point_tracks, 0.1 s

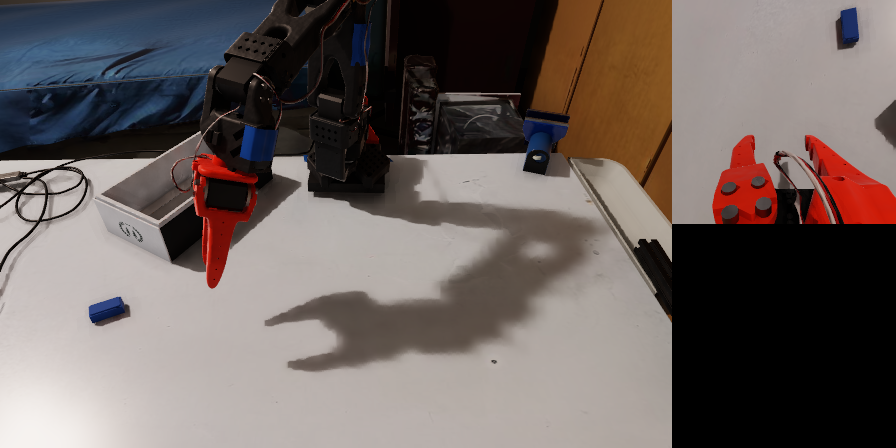R -111 34 406, -24 93 29, -32 -35 88, 36. Camera 362, -3 -76 -65
0: (234.3, 129.0, 0.372)
1: (214.0, 276.5, 0.382)
2: (208.7, 249.5, 0.431)

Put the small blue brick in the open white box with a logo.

0: (174.1, 147.4, 0.366)
1: (157.8, 293.3, 0.385)
2: (155.8, 261.4, 0.431)
